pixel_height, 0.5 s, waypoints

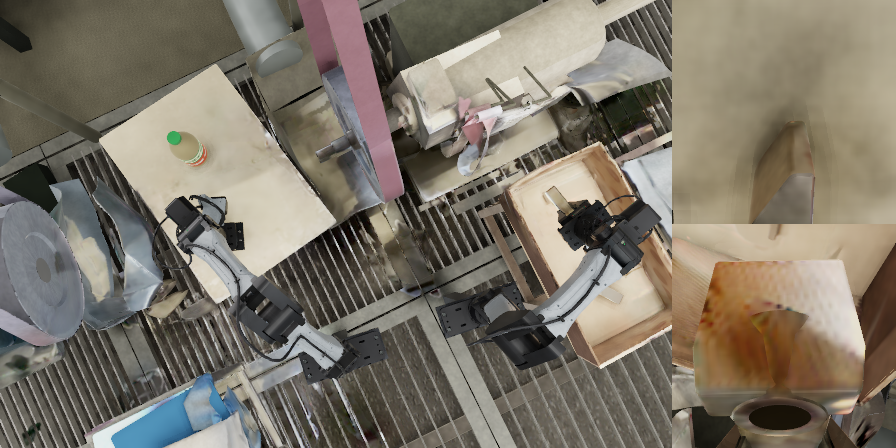R 515 1297 118, -10 88 46, -76 23 -61, 27. L -285 1468 61, 1 100 -2, 100 -1 9, 84. Camera 1487, 0 100 7, 100 0 0

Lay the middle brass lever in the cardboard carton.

R565215055480527521473 L222240018500500500499
